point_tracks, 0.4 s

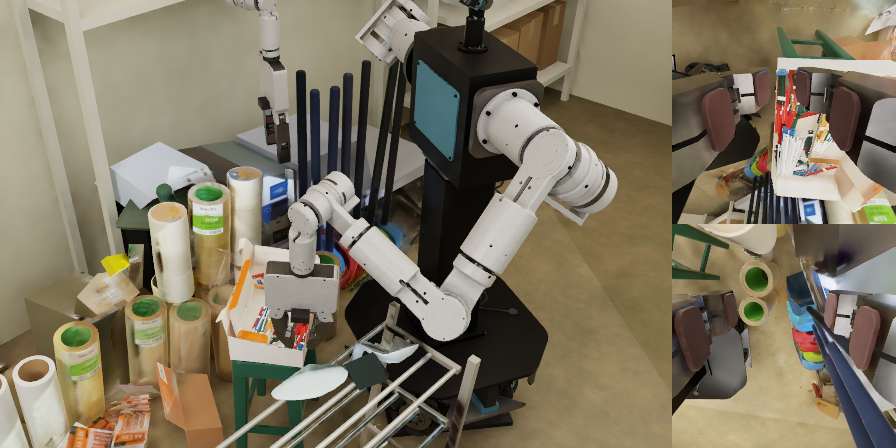R -169 -216 2254, 2 82 57, -32 -54 78, 101. L -83 274 1806, -4 64 77, -100 -9 3, 39. Camera 1755, 0 -83 -56
0: (275.4, 112.8, 2.185)
1: (283.4, 159.7, 2.206)
2: (272.7, 140.5, 2.301)
10: (300.8, 312.8, 1.714)
11: (288.0, 339.9, 1.807)
12: (313.2, 342.3, 1.805)

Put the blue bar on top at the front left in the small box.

0: (275.3, 112.8, 2.185)
1: (283.5, 159.7, 2.207)
2: (272.7, 140.5, 2.301)
10: (301.0, 314.4, 1.716)
11: (289.4, 341.5, 1.809)
12: (312.4, 343.7, 1.808)
